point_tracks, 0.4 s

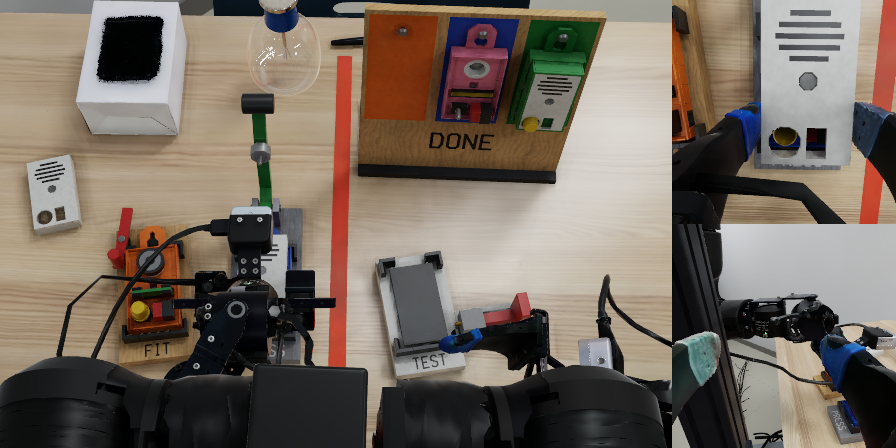R 91 132 736, -97 -20 -16, 9 -85 52, 65. L -83 73 999, 1 -8 100, 100 -1 -1, 54. Camera 1012, 0 -42 -91
0: (583.6, 409.7, 0.755)
1: (446.5, 436.0, 0.714)
2: (448.9, 338.4, 0.758)
10: (249.9, 308.7, 0.880)
11: (294.7, 289.4, 0.999)
12: (228.3, 290.0, 1.000)

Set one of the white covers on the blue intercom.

0: (583.6, 409.5, 0.755)
1: (446.4, 436.3, 0.714)
2: (448.8, 338.1, 0.759)
10: (249.7, 310.9, 0.886)
11: (276.1, 291.6, 1.006)
12: (246.5, 292.0, 1.006)
